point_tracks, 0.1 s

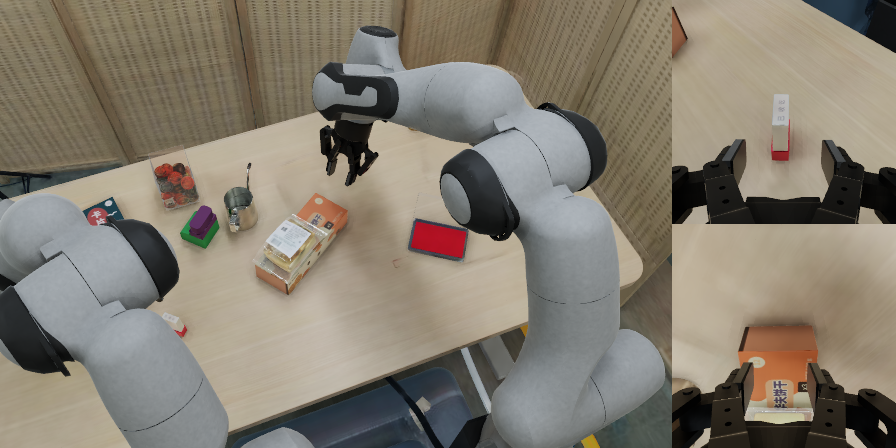R 11 -110 1348, -20 73 66, 81 50 -31, 40. L -374 171 1245, 71 57 41, -35 79 -50, 55. Camera 1219, 0 -52 -85
0: (353.2, 126.6, 1.269)
1: (329.9, 166.3, 1.357)
2: (352.4, 179.5, 1.339)
10: (95.2, 277.7, 1.196)
11: (138.1, 326.5, 1.226)
12: (156.9, 294.1, 1.264)

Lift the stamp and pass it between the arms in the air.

0: (353.0, 126.6, 1.269)
1: (329.8, 166.3, 1.357)
2: (352.3, 179.4, 1.339)
10: (105.9, 285.7, 1.217)
11: (148.2, 333.3, 1.247)
12: (166.3, 301.1, 1.284)
